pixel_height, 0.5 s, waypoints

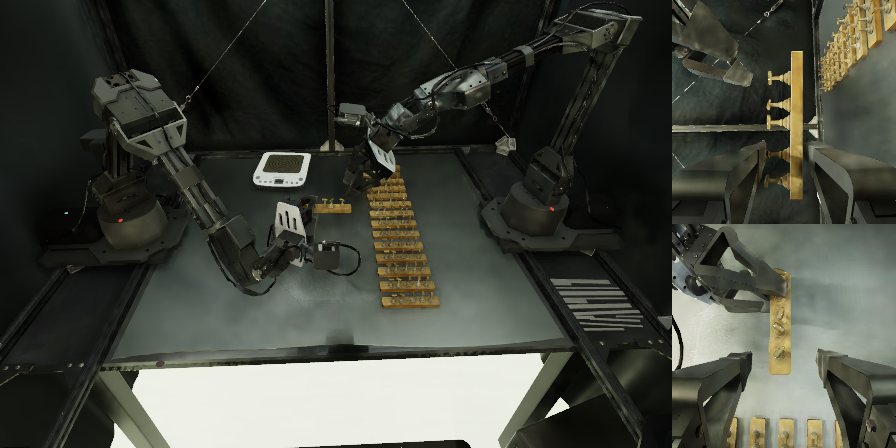R 24 412 650, -64 77 -3, -3 1 100, 47. L -50 455 641, 47 0 88, -1 100 1, 27. Camera 588, 0 62 79, 100 1 0

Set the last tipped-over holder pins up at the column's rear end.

R333205129500500500501 L313206133500500500473
